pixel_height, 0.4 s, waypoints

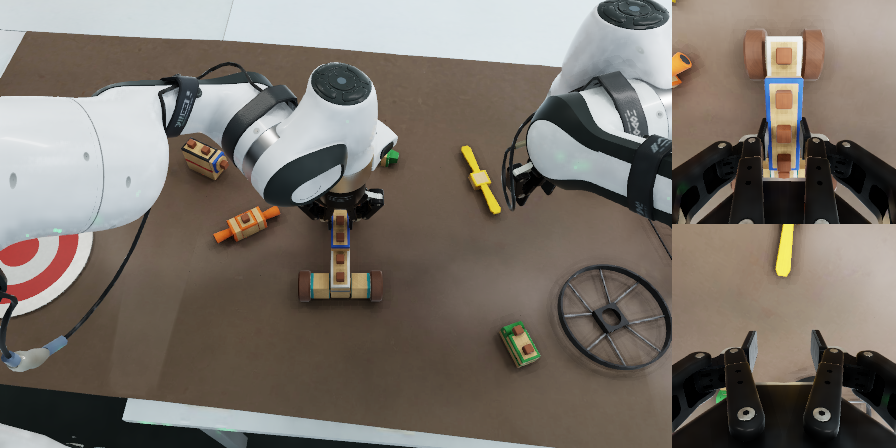R 312 718 463, 0 100 -1, 92 0 39, 49. L 2 783 447, 0 100 4, 100 0 0, 31. Camera 859, -1 87 49, 100 1 0

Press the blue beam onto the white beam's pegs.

R534193142500500500501 L337237042496500502469
